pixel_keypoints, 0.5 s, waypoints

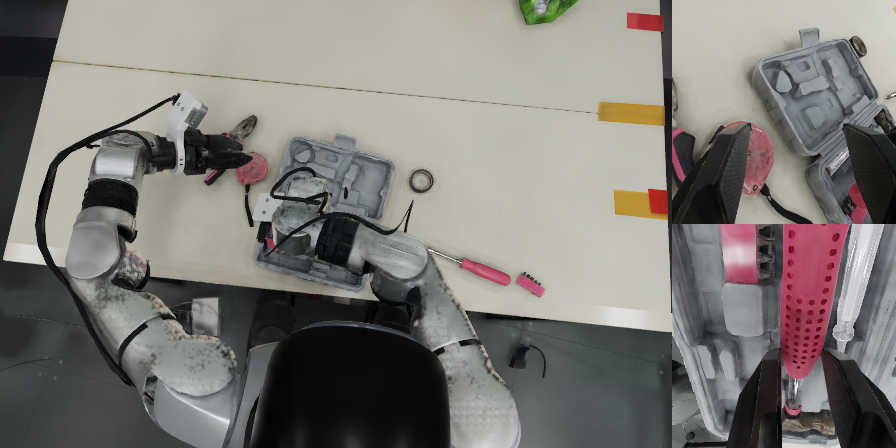R -33 18 727, 2 30 96, 23 -93 28, 21. L -156 -119 694, 80 -14 59, 56 52 -64, 50. Camera 755, 1 -21 -98

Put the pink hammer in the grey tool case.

R475485516480526518483510510 L328395501415406498395378502
